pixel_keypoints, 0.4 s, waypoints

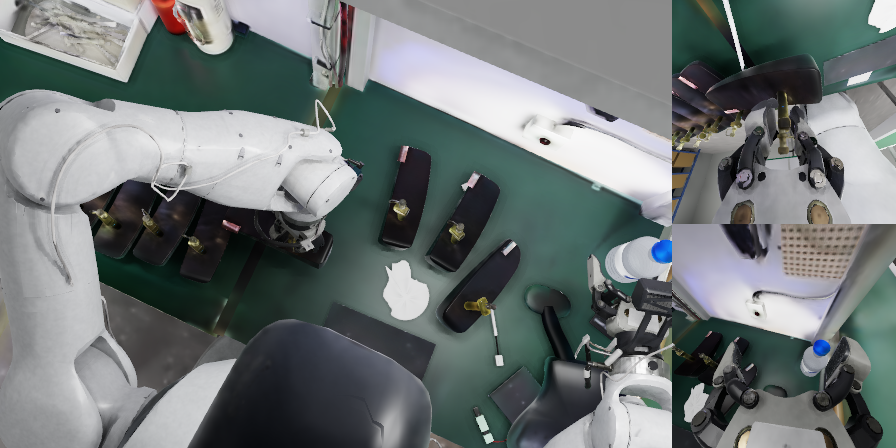R 429 53 961, 16 -90 40, 99 17 -2, 120. L -65 27 1079, -13 38 92, 72 67 -18, 15. Camera 1227, 0 -16 -99

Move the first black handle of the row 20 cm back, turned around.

L469431507477485508465480504
